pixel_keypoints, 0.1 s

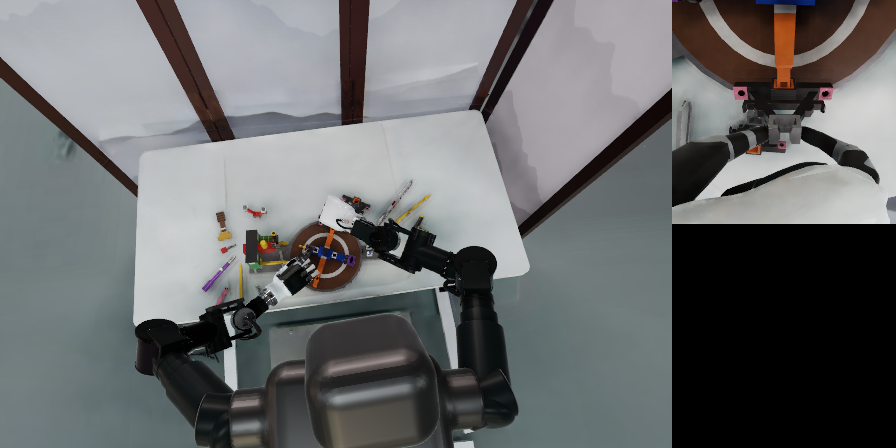R -6 -14 1239, 5 12 99, -96 -26 8, 22, tips -30 132 183, -35 170 191, -34 130 137, -57 133 135, -75 133 133. L -69 73 1123, 47 -76 -45, 23 -38 89, 27, tips 47 128 182, 54 171 190, 48 129 136, 70 130 131, 89 132 128. Camera 1244, -2 -36 -93

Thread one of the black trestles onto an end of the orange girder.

R494487498501497499494494498t500500500i500500500 L456587500477534503472547497t500500500i500499500r500500500
